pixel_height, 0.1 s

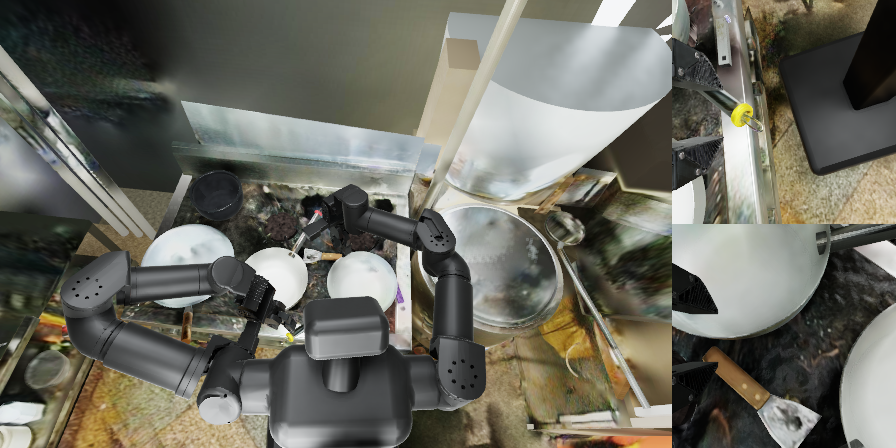R 43 1106 572, 9 98 -17, -57 19 80, 45. L -130 1058 280, 22 97 -7, -94 23 25, 45. Camera 1232, 2 85 52, 100 -3 0

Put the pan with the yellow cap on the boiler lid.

R341248128499504498501 L284327174500500500501
